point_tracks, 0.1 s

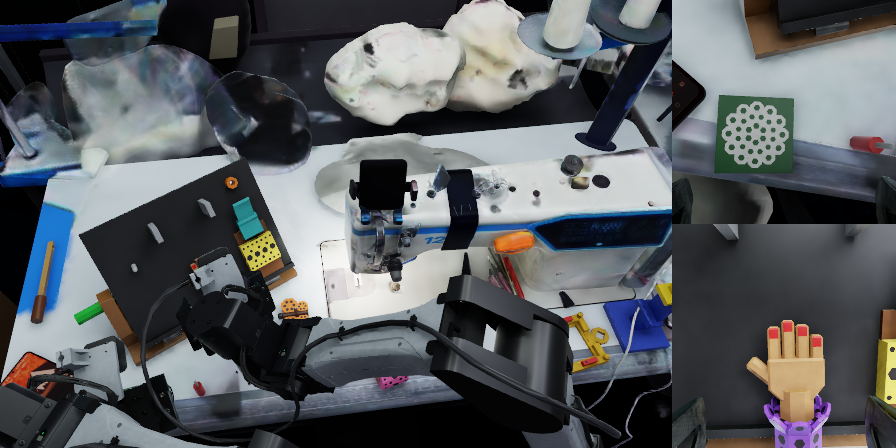R -179 99 803, -50 -36 79, 84 -44 33, 79. L -269 243 731, -5 6 100, 94 -34 7, 88. Camera 820, 0 -58 -81
0: (243.5, 333.8, 0.708)
1: (182.4, 307.9, 0.787)
2: (244.1, 275.5, 0.819)
10: (100.8, 434.6, 0.611)
11: (173.7, 391.4, 0.734)
12: (95.8, 420.4, 0.727)

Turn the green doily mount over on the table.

0: (246.4, 336.2, 0.707)
1: (185.2, 311.1, 0.786)
2: (247.1, 277.7, 0.818)
10: (104.2, 436.6, 0.622)
11: (170.4, 399.7, 0.748)
12: (89.7, 424.1, 0.732)
